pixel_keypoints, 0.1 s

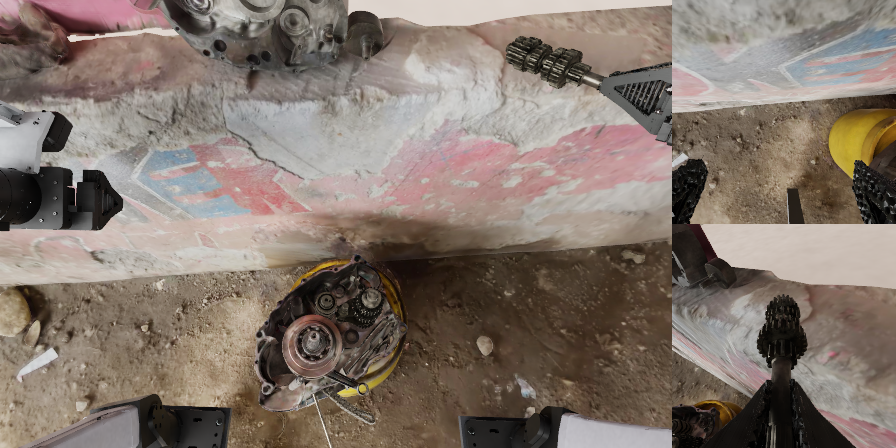R 311 -154 395, -58 -45 68, 81 -41 42, 13. L -329 -27 459, 4 0 100, 100 1 -4, 94. Camera 705, -2 -44 -90

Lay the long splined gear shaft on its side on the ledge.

R907265451805215430814203411 L152457500
